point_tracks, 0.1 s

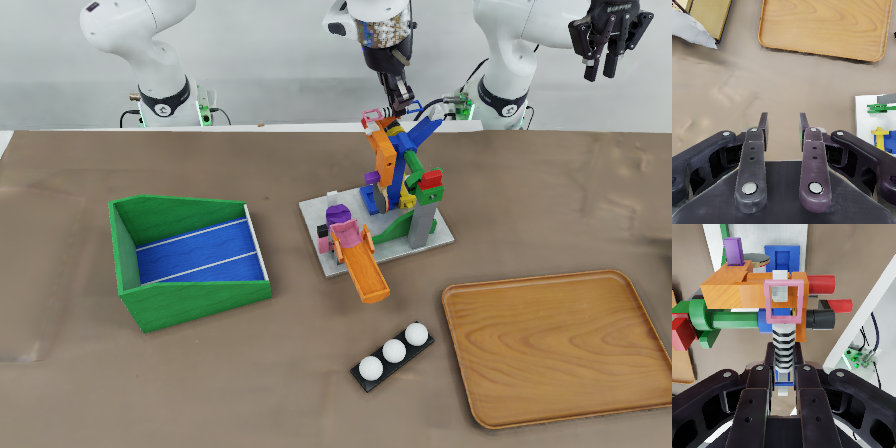R 107 -205 920, 22 49 84, -31 -78 54, 16. L 436 -252 873, 8 81 58, -96 21 -17, 31. Camera 896, 2 -58 -82
0: (387.9, 53.8, 0.819)
1: (401.4, 113.4, 0.911)
2: (393.6, 99.6, 0.930)
10: (616.4, -5.8, 0.803)
11: (586.2, 74.0, 0.868)
12: (613.5, 68.9, 0.877)

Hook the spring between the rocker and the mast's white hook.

0: (388.4, 58.0, 0.823)
1: (400.1, 113.7, 0.919)
2: (395.5, 105.9, 0.930)
10: (616.3, -5.9, 0.803)
11: (586.1, 74.0, 0.868)
12: (613.5, 68.8, 0.877)
